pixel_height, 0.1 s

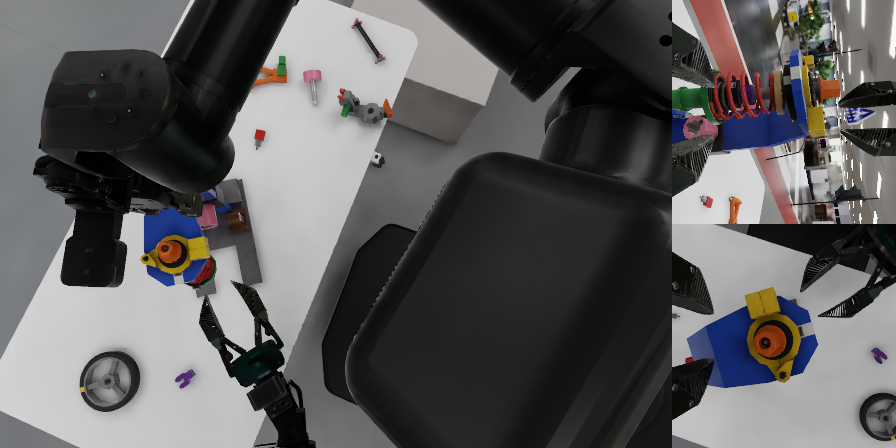R -241 600 128, -6 100 -4, -100 -6 7, 43. L -202 735 12, -52 9 85, 85 14 51, 47. Camera 958, 0 98 18, 100 0 0

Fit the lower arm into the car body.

R183197339498512504501 L227294242495511506501
